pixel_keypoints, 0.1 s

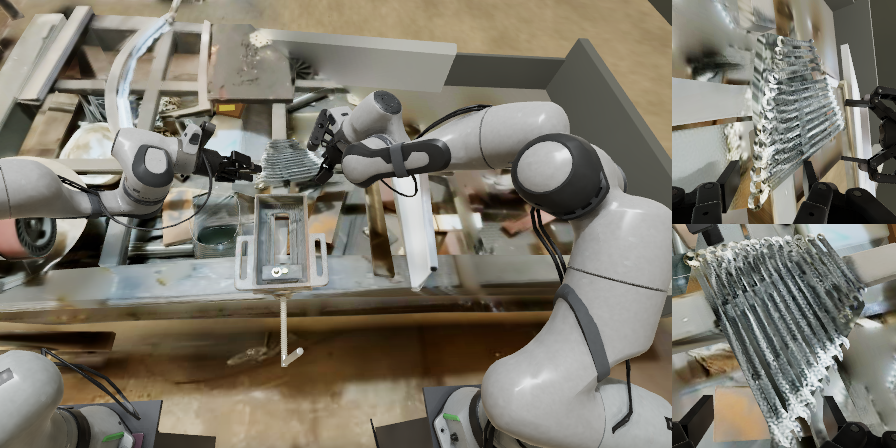R -50 -162 1076, -47 29 84, 27 -85 45, 88. L -239 -148 1057, 79 12 60, 60 -34 -72, 56. Camera 1152, 9 -51 -85

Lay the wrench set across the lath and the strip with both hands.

R501396517477442518487402513 L384411519428415521419431515
